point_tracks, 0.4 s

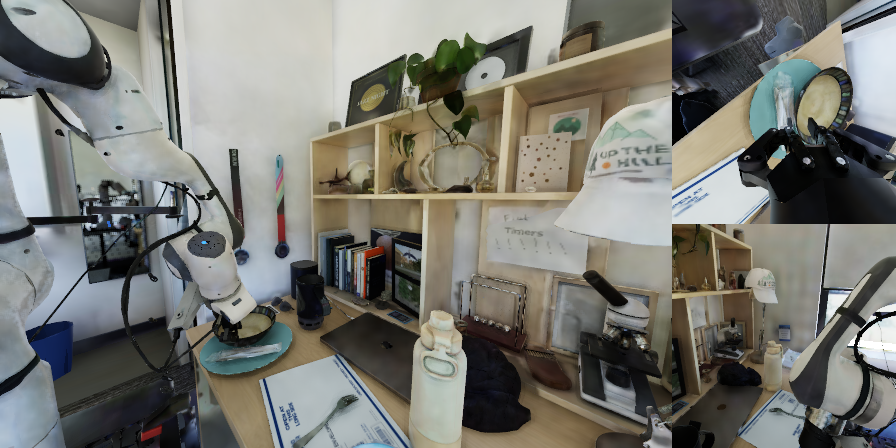R -286 312 673, -8 80 59, -12 -59 79, 33. Camera 482, -1 -99 -12
0: (228.6, 307.8, 0.602)
1: (234.3, 341.8, 0.652)
2: (238.3, 323.9, 0.694)

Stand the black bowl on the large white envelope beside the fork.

0: (227.7, 308.5, 0.603)
1: (234.1, 342.4, 0.652)
2: (238.0, 324.6, 0.694)
